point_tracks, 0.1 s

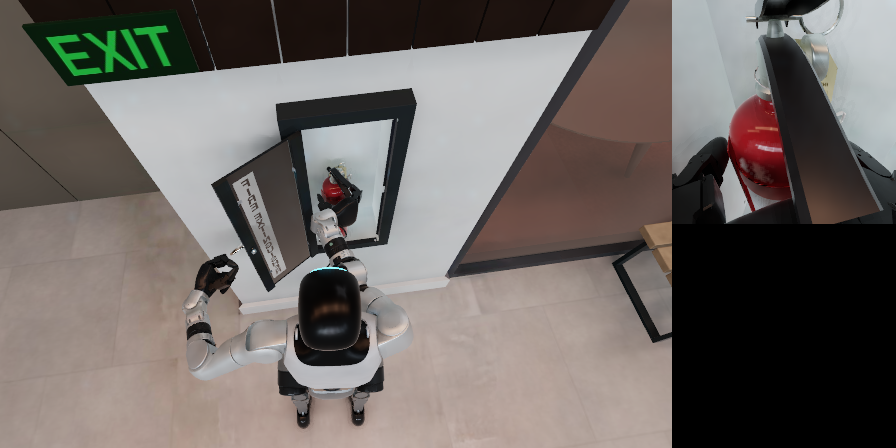R 1 -100 1195, -32 -66 68, 94 -30 16, 87, tips -18 32 133, -19 134 128, -48 46 59. L -276 125 1111, 97 -24 -7, -18 -85 49, 0, tips -1 80 121, 1 86 128, 45 45 60. Camera 1946, -2 -48 -87
0: (350.2, 216.3, 1.114)
1: (319.5, 195.8, 1.187)
2: (352.9, 185.7, 1.204)
3: (-0.018, 0.032, 0.133)
4: (-0.019, 0.134, 0.128)
5: (-0.048, 0.046, 0.059)
10: (197.0, 278.5, 1.119)
11: (237.2, 265.2, 1.116)
12: (237.6, 271.7, 1.106)
13: (-0.001, 0.080, 0.121)
14: (0.001, 0.086, 0.128)
15: (0.045, 0.045, 0.060)

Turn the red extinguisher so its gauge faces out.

0: (350.1, 216.2, 1.114)
1: (318.4, 196.3, 1.187)
2: (354.0, 185.4, 1.205)
10: (196.9, 278.5, 1.118)
11: (237.1, 265.2, 1.116)
12: (237.6, 271.7, 1.106)
